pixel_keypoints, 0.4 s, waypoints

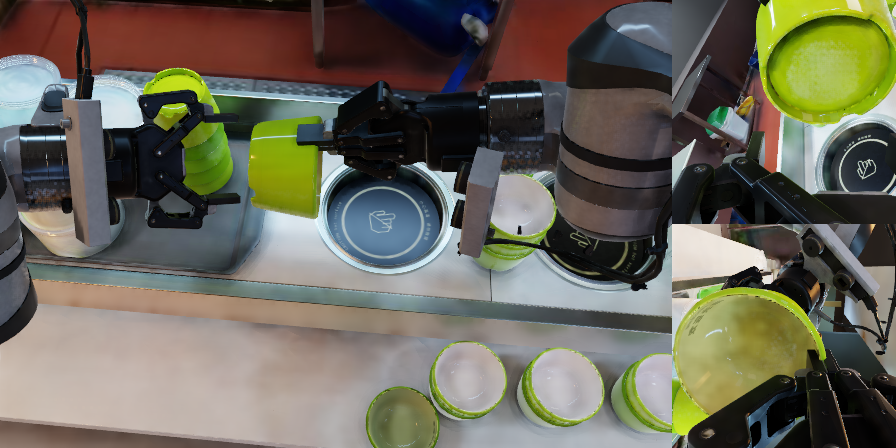R -26 -86 572, -99 2 15, -14 -49 -86, 5. L -111 -75 653, 92 -9 39, -3 96 29, 89. Camera 961, 0 -48 -88

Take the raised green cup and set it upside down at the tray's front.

R595364500477383497473364504 L327410508434474507434329507
